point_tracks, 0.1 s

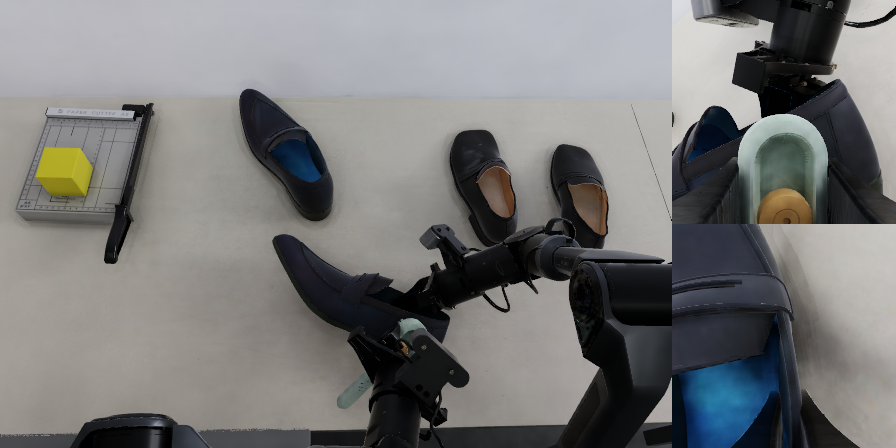R 105 130 857, -80 40 45, 47 -3 88, 7. L 96 166 741, 22 -39 89, 69 71 14, 42. Camera 859, 4 -47 -88
0: (469.9, 278.6, 0.804)
1: (398.3, 306.2, 0.845)
2: (404.5, 303.4, 0.869)
10: (394.4, 403.5, 0.634)
11: (420.2, 358.9, 0.745)
12: (389.7, 328.5, 0.737)

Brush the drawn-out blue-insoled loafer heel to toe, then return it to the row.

0: (469.8, 278.6, 0.804)
1: (399.1, 305.9, 0.848)
2: (403.7, 303.8, 0.866)
10: (414.3, 414.9, 0.649)
11: (426.7, 358.6, 0.757)
12: (418.0, 348.6, 0.754)
